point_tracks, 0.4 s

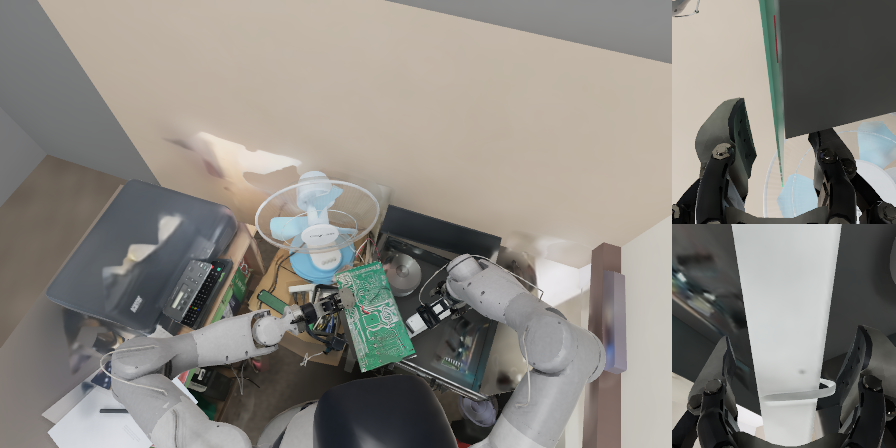R 338 250 1212, -1 48 88, -49 -77 41, 83. L 37 209 1116, 89 -29 34, -26 29 92, 43. Camera 1293, 2 -48 -88
0: (456.3, 292.2, 1.106)
1: (455.8, 319.3, 1.190)
2: (435.6, 291.0, 1.233)
10: (310.5, 312.8, 1.075)
11: (346.0, 298.6, 1.145)
12: (352.4, 296.0, 1.087)

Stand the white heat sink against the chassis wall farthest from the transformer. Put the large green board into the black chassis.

0: (456.1, 291.9, 1.105)
1: (455.5, 318.8, 1.190)
2: (435.2, 290.7, 1.231)
10: (310.5, 312.1, 1.074)
11: (346.1, 297.8, 1.143)
12: (352.4, 295.3, 1.086)
